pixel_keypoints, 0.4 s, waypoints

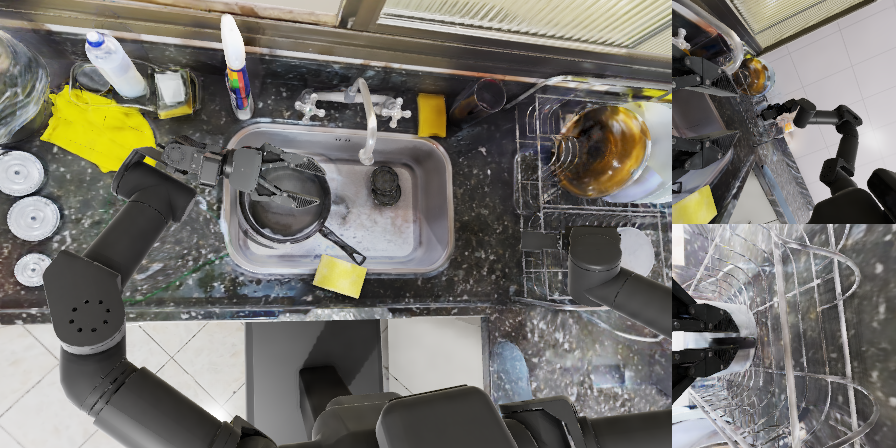R 624 59 939, 52 15 84, 11 -99 11, 17. L -33 -69 691, 96 23 15, -27 93 24, 48. Camera 906, 19 -10 -98

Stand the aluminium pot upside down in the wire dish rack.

R747529501745555499746517502 L419420500478472501487416499
